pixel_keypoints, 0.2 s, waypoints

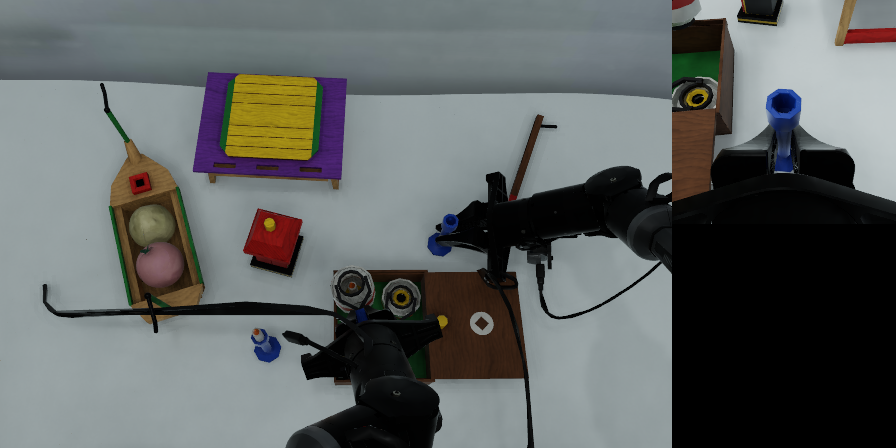R 152 15 795, -76 16 63, 10 -93 36, 11. L 31 110 668, -8 -23 97, 95 -30 1, 10. Camera 791, 0 -36 -93

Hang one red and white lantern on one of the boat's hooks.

R696494500610526502611505498 L536687465526625475511637474
